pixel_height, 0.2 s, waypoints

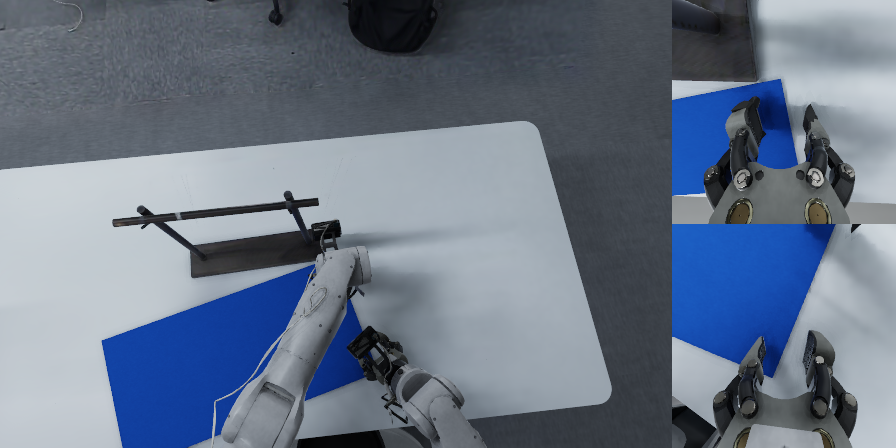R 77 1122 80, -46 74 49, 73 0 68, 55. L 6 1129 266, -5 98 21, 98 1 19, 55. Camera 1147, 0 94 33, 100 0 0

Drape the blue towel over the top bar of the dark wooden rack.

R369347021500500500499 L338272014500500500499
